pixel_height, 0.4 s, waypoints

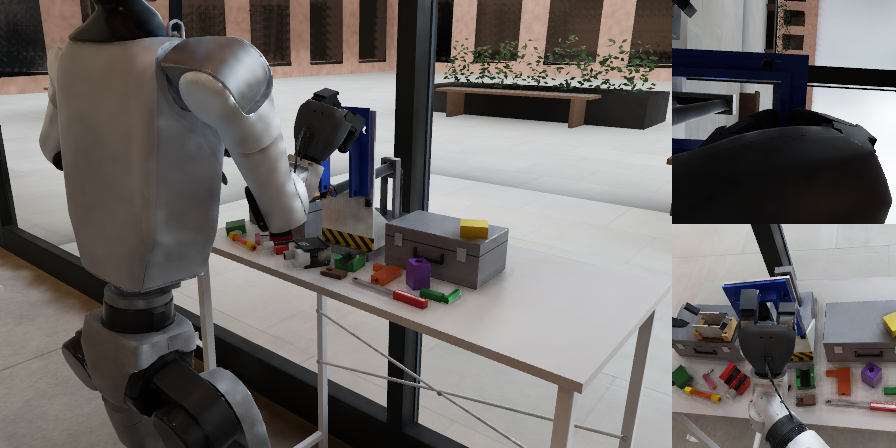R 9 125 999, 37 2 93, -4 -100 4, 7, tips -23 80 125, -22 95 122, -56 47 56. L -163 213 1072, 64 74 -21, 71 -47 53, 96, tips 18 22 124, 18 136 129, 44 34 51. Camera 381, 0 30 95, 100 0 0

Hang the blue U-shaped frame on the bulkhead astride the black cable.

R343120254499500501493t500500500i500501500
